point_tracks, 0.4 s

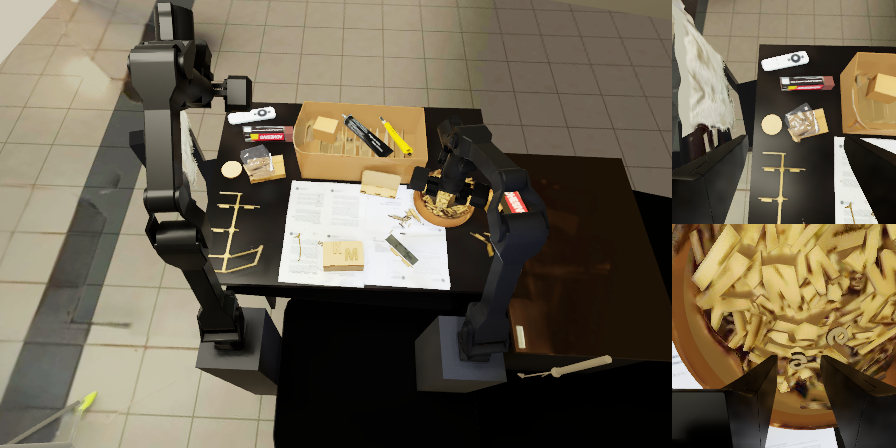R 275 -54 1034, -1 50 87, 95 29 -15, 29. L -248 -244 799, 0 -10 99, 100 2 0, 67. Camera 934, 1 -46 -89
0: (454.2, 175.1, 0.930)
1: (432.6, 200.4, 1.038)
2: (451.3, 205.7, 1.030)
10: (190.4, 87.8, 0.680)
11: (233.7, 102.3, 0.799)
12: (190.2, 101.6, 0.799)

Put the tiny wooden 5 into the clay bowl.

0: (454.6, 173.3, 0.924)
1: (433.4, 199.1, 1.032)
2: (451.1, 204.1, 1.024)
10: (190.4, 87.9, 0.680)
11: (233.6, 102.4, 0.799)
12: (190.3, 101.6, 0.799)
